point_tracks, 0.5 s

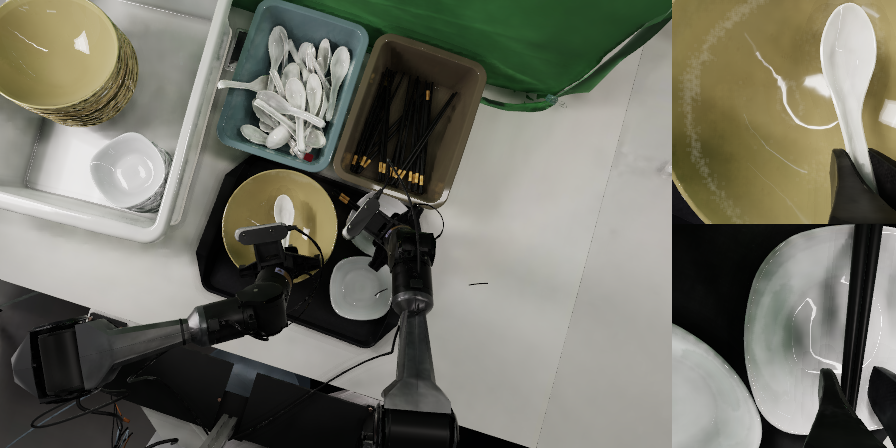R 107 17 921, -3 -9 100, 60 -80 -5, 27. L -95 50 871, 3 -32 95, 99 -13 -7, 13. Camera 966, 0 -7 -100
0: (399.3, 240.0, 0.802)
1: (382.3, 242.0, 0.922)
2: (396.6, 223.2, 0.920)
10: (276.1, 278.1, 0.757)
11: (294.3, 249.5, 0.869)
12: (277.3, 251.7, 0.872)

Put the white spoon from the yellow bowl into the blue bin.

0: (399.8, 239.9, 0.795)
1: (382.5, 242.1, 0.916)
2: (397.1, 222.8, 0.913)
10: (269.8, 247.7, 0.707)
11: (295.9, 218.8, 0.815)
12: (279.9, 218.0, 0.819)
